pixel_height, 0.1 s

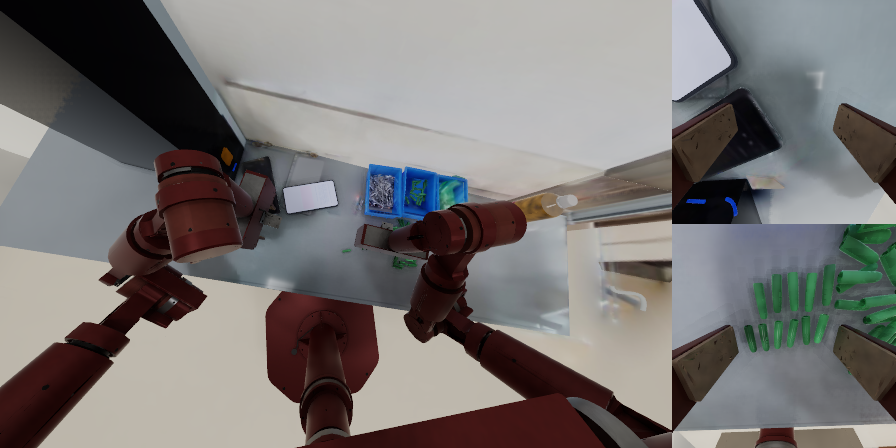R 156 509 32, 0 100 0, 97 0 -22, 74. L -138 485 91, 0 100 0, -28 0 -96, 74. Base. Head -8 80. Camera 531, 9 98 18, 100 -9 0

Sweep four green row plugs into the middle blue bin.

R375246017500501500500 L265222046500500500500 B500500500
